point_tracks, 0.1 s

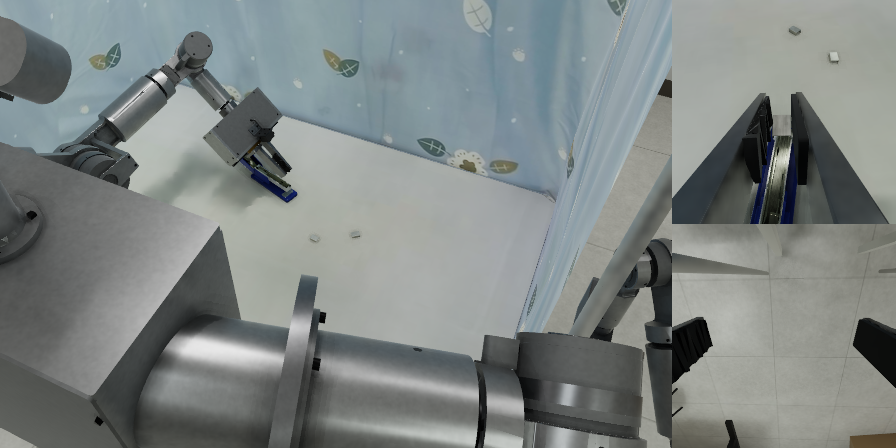R 380 253 1036, -1 66 75, 43 -67 60, 96. L -116 -120 1376, 65 72 25, -52 66 -54, 12. Camera 1065, 0 -64 -77
0: (588.8, 339.1, 0.946)
1: (558.8, 407.3, 1.001)
2: (573.4, 349.4, 1.071)
10: (245.2, 127.7, 1.346)
11: (278.7, 173.6, 1.367)
12: (287.1, 164.6, 1.384)

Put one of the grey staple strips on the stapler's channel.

10: (247.3, 137.3, 1.367)
11: (280.4, 182.1, 1.388)
12: (287.9, 174.1, 1.404)
